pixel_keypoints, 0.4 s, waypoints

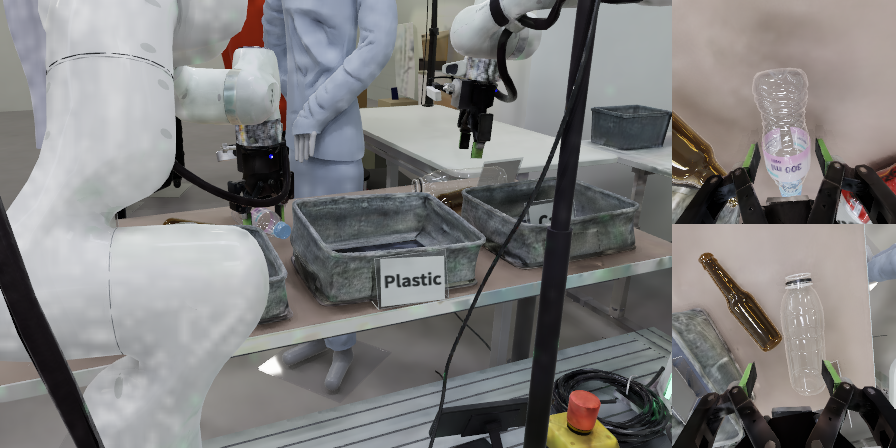R 306 -161 1354, -8 93 36, -12 -36 92, 84. L -147 -1 1209, 1 94 33, 77 -22 60, 75. Camera 438, 0 -94 -34

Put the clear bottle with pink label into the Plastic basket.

R641314532647398532627383529 L426415501438497489419504514
